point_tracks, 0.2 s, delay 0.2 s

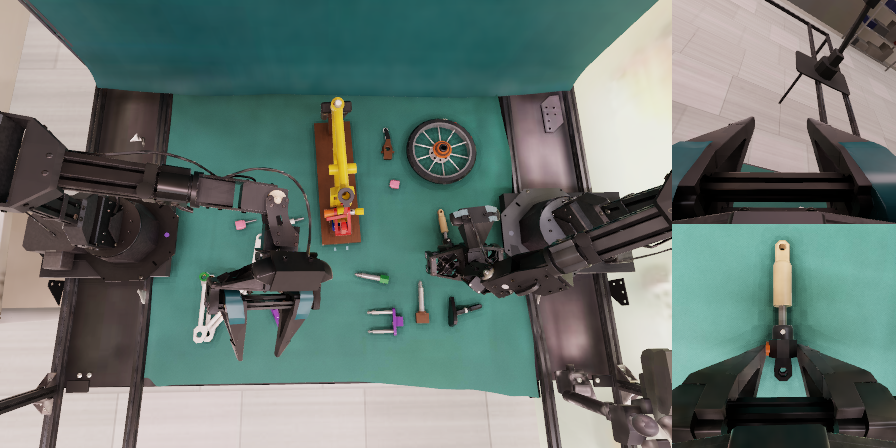R 257 60 785, -6 -18 98, 99 -11 4, 25. L -105 174 473, -10 100 1, -88 -8 -48, 46. Camera 793, 2 -22 -97
0: (472.6, 266.5, 0.667)
1: (439.2, 251.5, 0.784)
2: (458.7, 249.2, 0.786)
10: (268.1, 263.7, 0.471)
11: (235.5, 352.9, 0.457)
12: (282.6, 348.3, 0.488)

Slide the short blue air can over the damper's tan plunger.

0: (472.4, 266.5, 0.667)
1: (444.5, 250.8, 0.784)
2: (453.1, 249.8, 0.785)
10: (274.8, 263.0, 0.506)
11: (248.5, 339.5, 0.518)
12: (290.6, 333.2, 0.547)
